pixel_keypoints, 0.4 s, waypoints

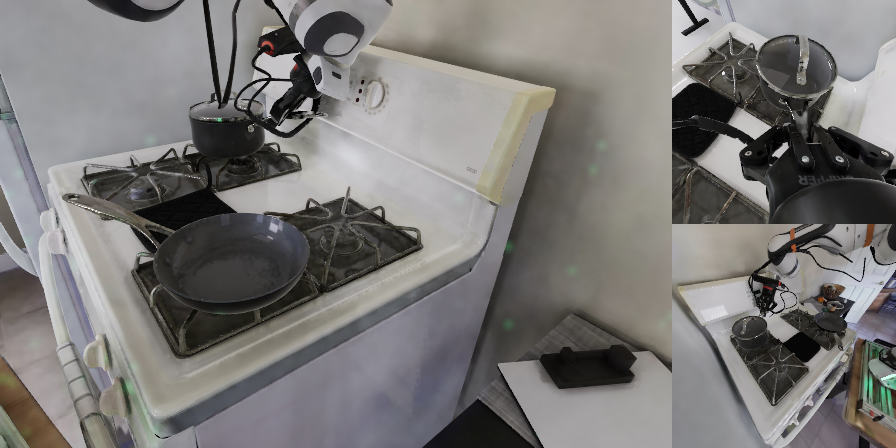R -131 -224 917, -60 47 65, 39 -53 75, 21. Camera 423, 4 -85 -52

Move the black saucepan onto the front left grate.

R471269482436330491441325474
